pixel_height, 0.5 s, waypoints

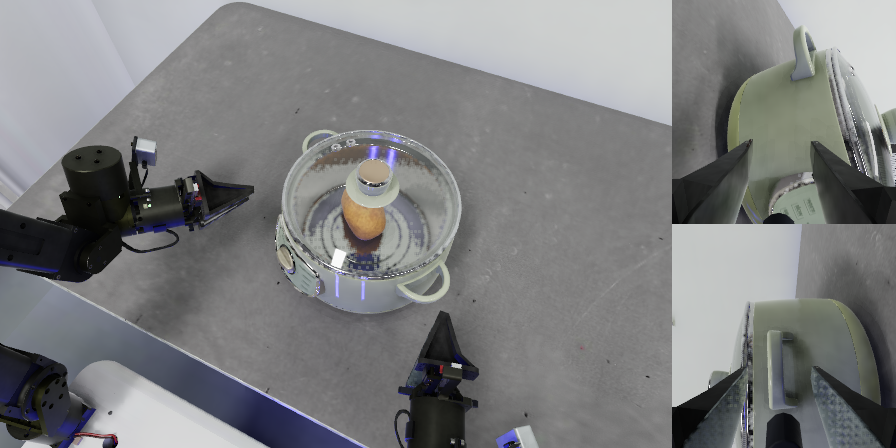R 121 490 154, 18 8 98, -1 100 -8, 40. L -134 499 351, 89 24 38, 37 -87 -32, 40. Camera 606, 0 85 52, 100 0 0

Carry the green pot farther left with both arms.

R439328117500500500499 L287142123461513462499
